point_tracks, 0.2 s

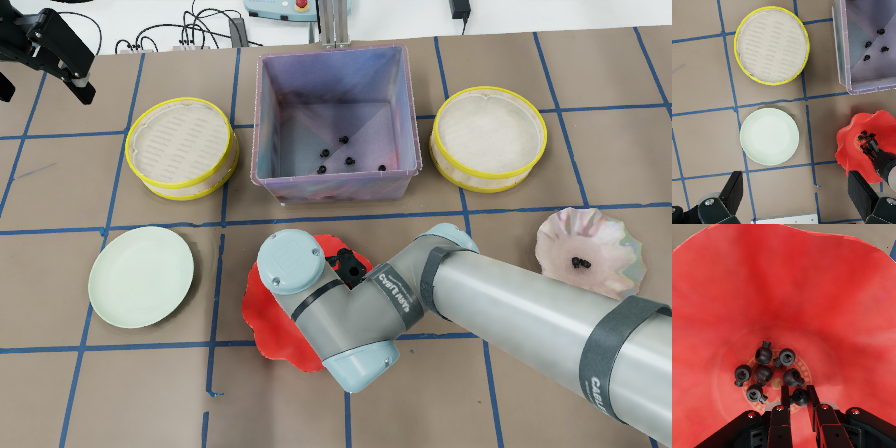R -42 164 775, 5 41 91, 37 84 -40, 19. L -314 -139 476, 5 41 91, 99 7 -8, 89. Camera 791, -5 -41 -91
0: (305.3, 298.9, 0.666)
1: (308.9, 305.6, 0.783)
2: (316.5, 325.9, 0.767)
10: (-40.6, 1.8, 0.367)
11: (98.1, 99.7, 0.472)
12: (4.7, 95.5, 0.481)

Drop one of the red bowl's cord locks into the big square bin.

0: (304.5, 284.4, 0.642)
1: (310.3, 298.5, 0.756)
2: (314.3, 309.1, 0.748)
10: (-40.6, 1.9, 0.367)
11: (98.2, 99.6, 0.472)
12: (4.7, 95.6, 0.481)
